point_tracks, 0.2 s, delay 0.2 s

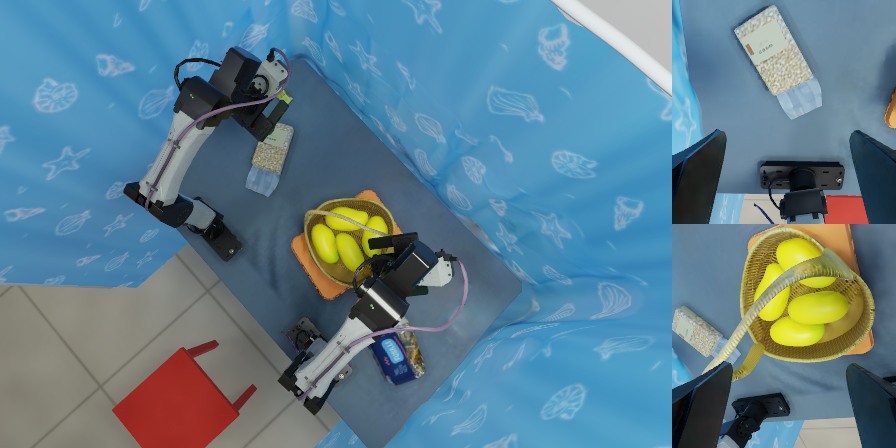R 109 74 1027, 25 -29 92, 22 95 24, 80. L -180 -251 1090, 34 -19 92, 69 72 -11, 87. Camera 1356, 0 -15 -99
0: (376.8, 279.9, 0.917)
1: (381.5, 236.1, 1.015)
2: (390.5, 278.9, 1.040)
10: (229.5, 114.2, 0.979)
11: (273.6, 131.6, 1.084)
12: (242.5, 99.6, 1.096)

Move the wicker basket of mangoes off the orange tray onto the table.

0: (359.0, 267.8, 0.908)
1: (371.4, 221.4, 0.997)
2: (365.2, 263.3, 1.036)
